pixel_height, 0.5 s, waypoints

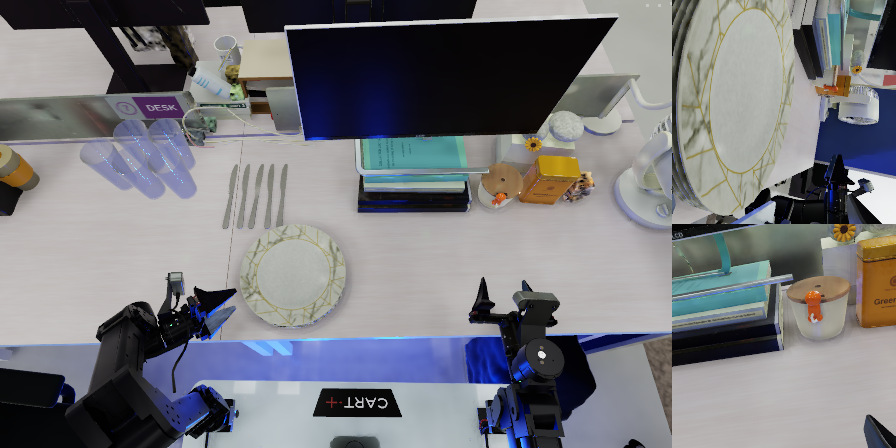R 317 801 238, 0 15 99, 98 18 -3, 88. L -261 820 212, 79 31 53, 26 -95 17, 88. Camera 927, -4 90 43, 100 4 0

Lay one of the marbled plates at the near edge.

L238300089500500500500
